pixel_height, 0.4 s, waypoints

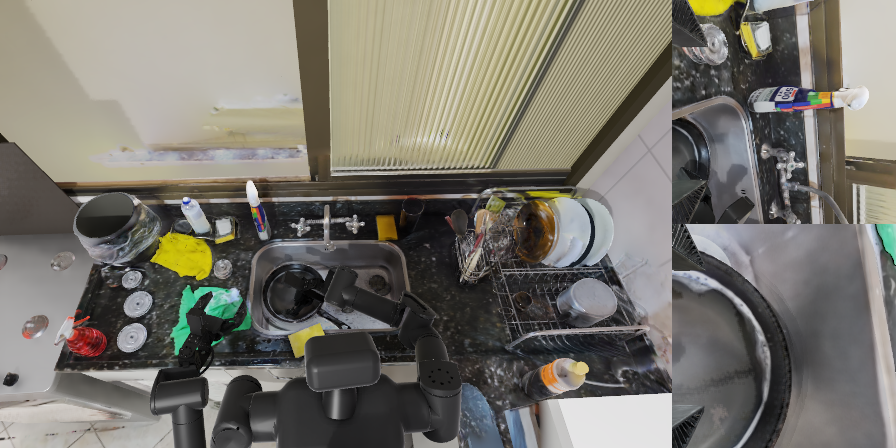R -198 1344 535, -63 76 12, 21 2 98, 108. L -339 1092 451, 24 30 92, 97 -1 -25, 108. Camera 1408, 0 84 55, 100 0 0

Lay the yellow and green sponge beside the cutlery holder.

R293309186495465469500
